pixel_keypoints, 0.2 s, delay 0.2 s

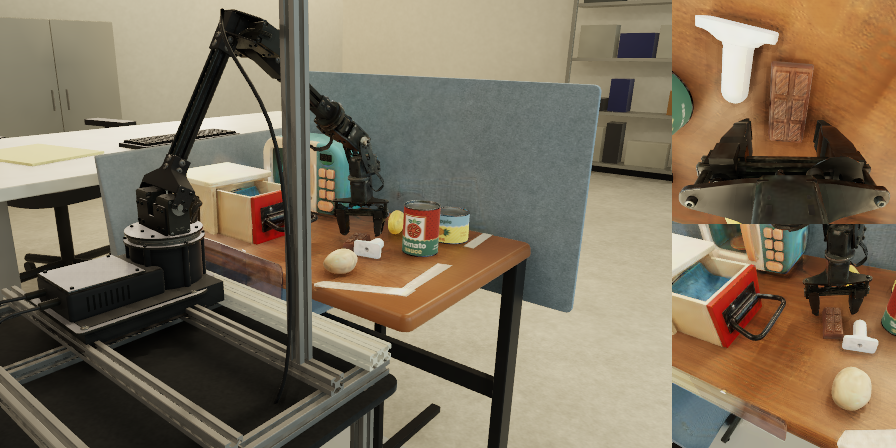R 45 10 1005, 3 96 29, -96 -6 27, 49. Camera 321, 0 -96 -29

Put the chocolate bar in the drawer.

R523417502538518504508515500
